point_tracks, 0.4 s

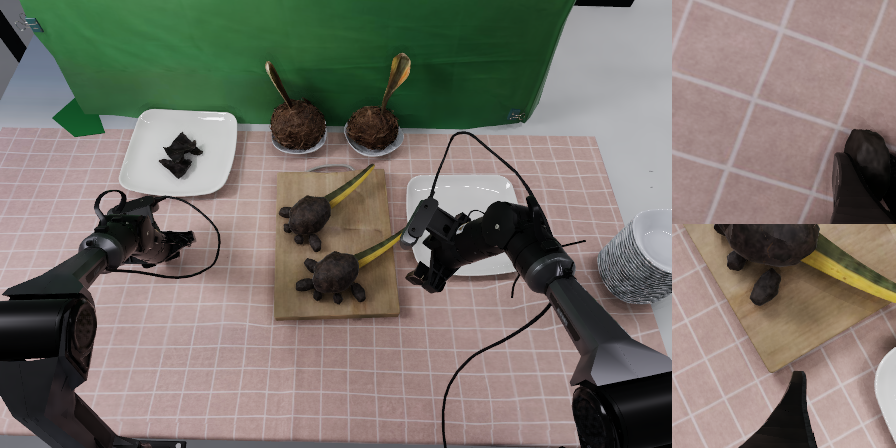R 147 62 808, -38 28 88, 48 -76 44, 70. L -336 58 938, -6 21 98, 94 -31 13, 19. Camera 863, 2 -50 -87
0: (466.5, 243.7, 0.702)
1: (411.8, 281.9, 0.788)
2: (432.6, 240.1, 0.828)
10: (146.6, 243.2, 0.820)
11: (176.1, 250.3, 0.940)
12: (156.7, 256.4, 0.935)

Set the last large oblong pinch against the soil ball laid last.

0: (466.5, 243.7, 0.702)
1: (411.7, 281.9, 0.788)
2: (432.6, 240.1, 0.828)
10: (170.5, 234.6, 0.766)
11: (195.7, 245.1, 0.884)
12: (182.6, 249.2, 0.881)
